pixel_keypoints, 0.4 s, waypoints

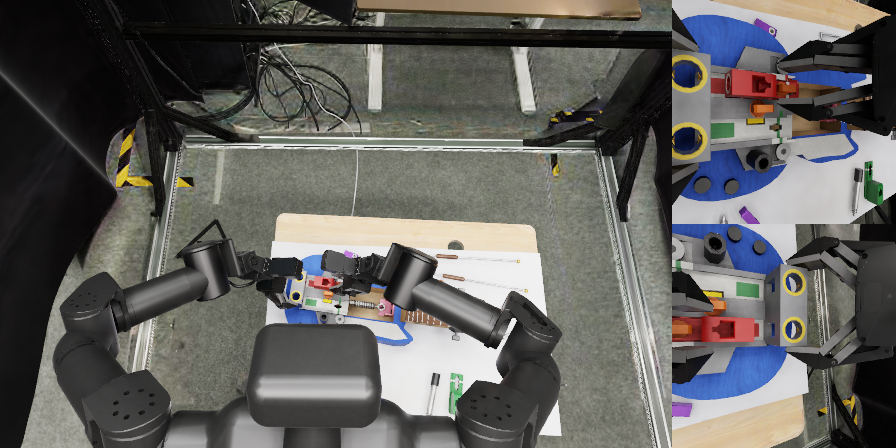R 3 152 1253, -52 24 82, 14 -92 35, 31. L -101 167 1262, 59 37 72, -14 92 -36, 88. Camera 1364, 2 -36 -93

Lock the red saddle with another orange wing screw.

R521578517495604515498572517 L432575500461614506465576494
